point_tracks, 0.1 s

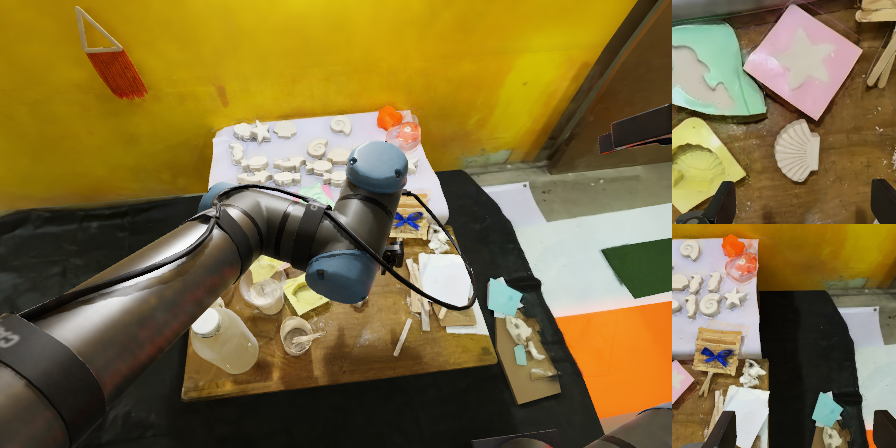R 362 -98 403, -4 2 100, 99 -9 4, 87. L 47 92 669, 0 51 86, 100 3 -2, 87. Camera 732, 0 -52 -85
0: (770.4, 104.7, 0.283)
1: (594.4, 146.0, 0.401)
2: (680.2, 138.4, 0.405)
10: (364.0, 241.9, 0.567)
11: (386.5, 270.9, 0.669)
12: (332.8, 269.2, 0.670)

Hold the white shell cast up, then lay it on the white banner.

10: (361.7, 261.9, 0.619)
11: (383.0, 287.0, 0.720)
12: (333.2, 284.0, 0.724)
